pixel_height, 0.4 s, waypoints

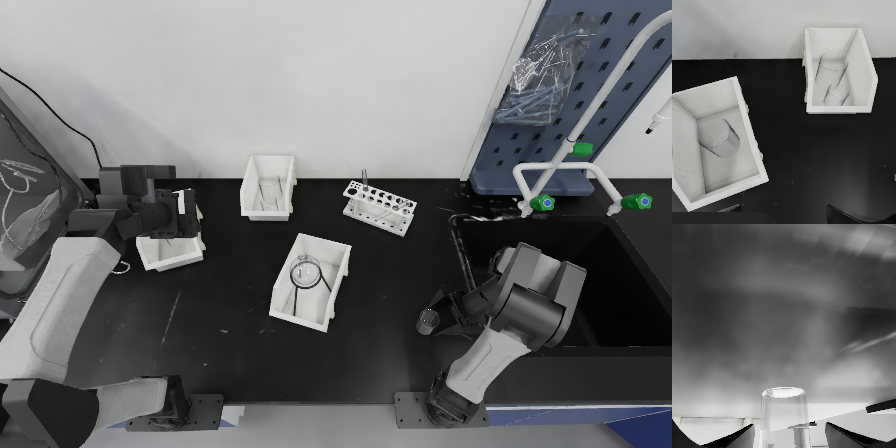R 237 771 300, -56 81 -14, 22 -1 -98, 61. L -358 573 444, 1 67 74, 100 1 -2, 74. Camera 812, 0 78 62, 100 0 0

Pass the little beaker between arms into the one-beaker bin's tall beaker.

R426324023503501499499 L182229238
